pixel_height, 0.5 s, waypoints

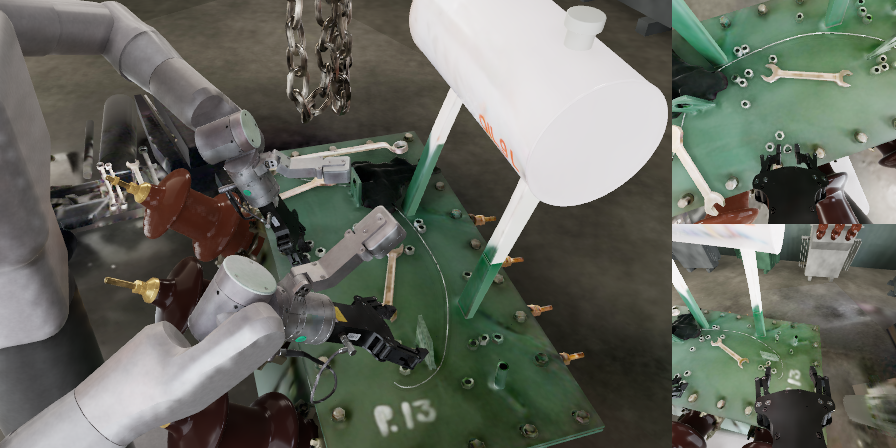R 81 653 544, 73 58 35, 44 -1 -90, 70. L -56 794 838, 41 91 -1, -2 0 -100, 26. Camera 812, 0 66 75, 100 0 0

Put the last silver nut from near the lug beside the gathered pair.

L288227075500501499525
